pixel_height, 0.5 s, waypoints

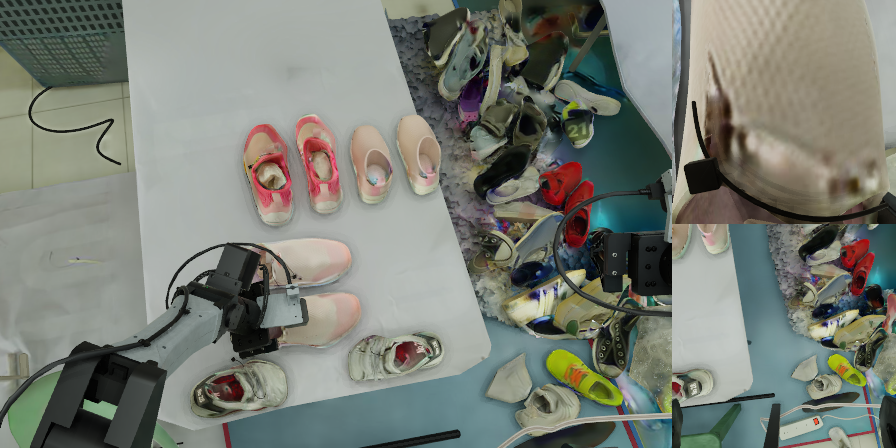R 370 633 206, -4 88 47, 100 1 7, 98. L -119 972 178, 33 94 5, 20 -1 -98, 74. Camera 1052, 0 93 36, 100 0 0

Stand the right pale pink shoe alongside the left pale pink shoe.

R637250419500500500500 L271325064500500500494
